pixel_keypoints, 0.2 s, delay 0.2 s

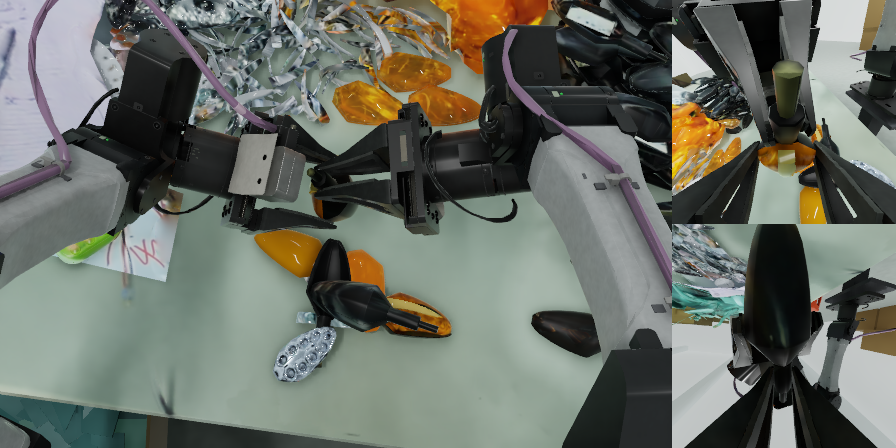R -5 -37 681, -95 10 29, 4 98 -21, 16. L -8 -29 730, 94 23 25, -21 97 -13, 53. Camera 839, 9 -35 -93

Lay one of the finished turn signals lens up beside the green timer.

R633411498495394501498479496 L363402497485476501493426493
